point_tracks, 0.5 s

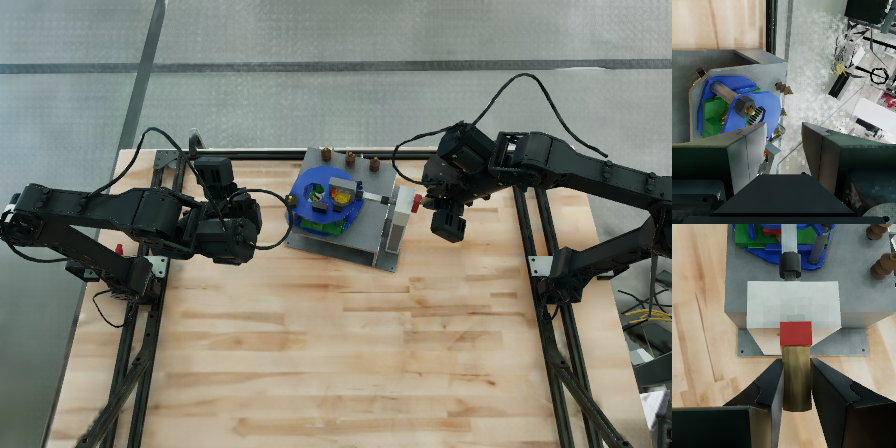R 183 -43 897, -48 23 85, 25 -89 38, 15. L -172 -48 838, 31 -40 86, -7 -92 -40, 27. Camera 1023, -1 -43 -90
0: (474.8, 183.3, 0.795)
1: (428.1, 209.7, 0.890)
2: (431.2, 194.2, 0.903)
10: (204.5, 224.0, 0.735)
11: (239.5, 185.6, 0.829)
12: (243.4, 209.6, 0.847)

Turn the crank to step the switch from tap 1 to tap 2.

0: (474.7, 183.2, 0.795)
1: (427.4, 212.8, 0.888)
2: (431.8, 191.1, 0.906)
